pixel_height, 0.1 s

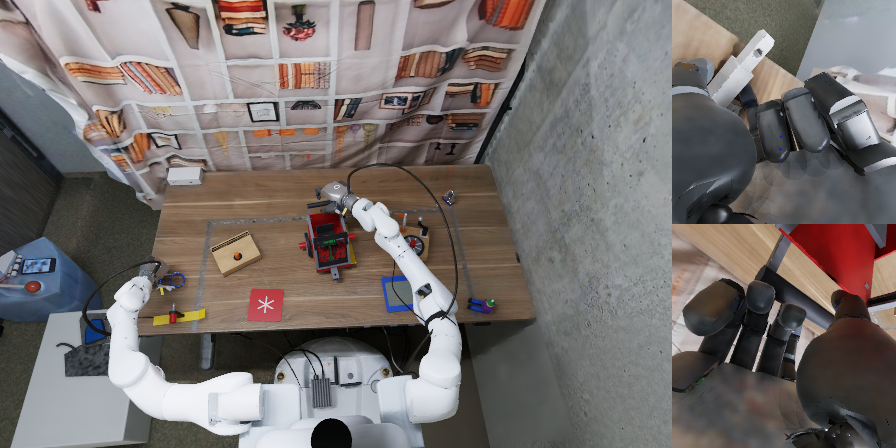R -49 1234 818, -31 93 17, 20 24 -95, 38, tips -52 -135 240, -49 -184 239, -11 -127 173, 11 -126 167, 23 -134 140. L -687 1398 580, -66 75 3, 5 0 100, 29, tips -73 145 220, -71 184 221, -32 149 128, -13 151 125, 2 166 111. Camera 1419, 0 86 51, 100 0 0

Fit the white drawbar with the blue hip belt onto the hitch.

R322204185500500500503i500500500m500500500 L155280021500500500503t500501500i500499500l500500500
